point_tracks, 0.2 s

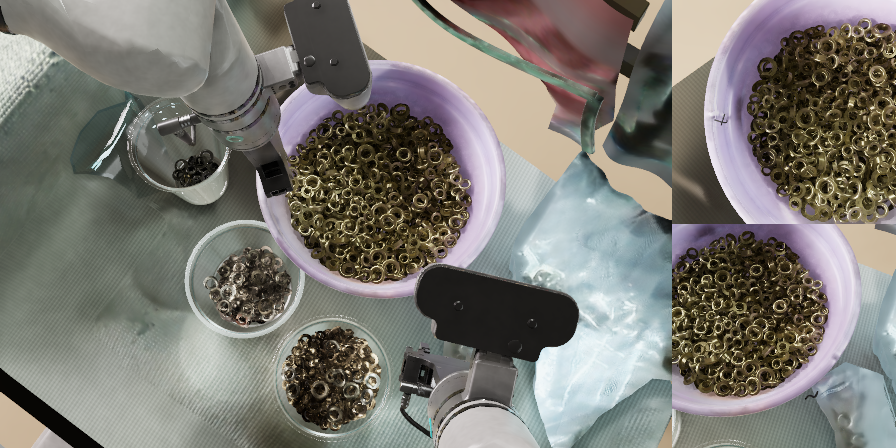R 100 123 622, 6 -5 100, 98 21 -4, 39. L -55 -58 678, 12 20 97, 27 94 -23, 15. Camera 800, 1 -25 -97
0: (464.9, 403.1, 0.502)
1: (415.4, 354.5, 0.623)
2: (479.8, 368.9, 0.620)
10: (250.4, 123.0, 0.562)
11: (284.1, 181.6, 0.674)
12: (275.1, 148.6, 0.682)

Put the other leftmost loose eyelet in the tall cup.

0: (464.7, 403.0, 0.502)
1: (415.5, 354.5, 0.623)
2: (479.4, 368.8, 0.621)
10: (214.7, 106.4, 0.561)
11: (247.3, 162.9, 0.676)
12: (243.0, 144.1, 0.680)
